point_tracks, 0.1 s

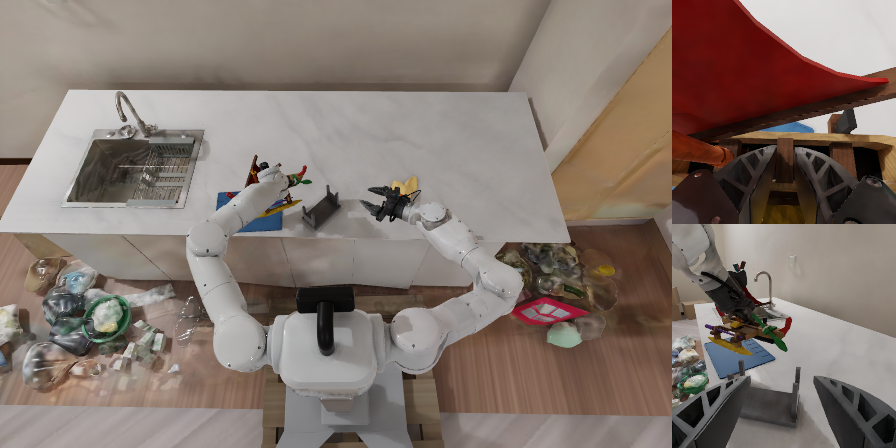R 108 -100 1330, -83 -35 44, 52 -76 39, 49. L -255 -146 1456, -22 -8 97, 92 -36 17, 12. Camera 1351, -2 -48 -88
0: (396.8, 206.8, 1.277)
1: (361.5, 202.9, 1.317)
2: (371.1, 188.8, 1.344)
10: (271.6, 185.7, 1.339)
11: (274.0, 185.0, 1.458)
12: (266.2, 187.8, 1.453)

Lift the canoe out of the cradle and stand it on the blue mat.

0: (396.8, 206.8, 1.277)
1: (361.5, 203.0, 1.317)
2: (371.1, 188.8, 1.344)
10: (263.0, 187.0, 1.353)
11: (264.9, 186.7, 1.471)
12: (260.0, 188.3, 1.468)
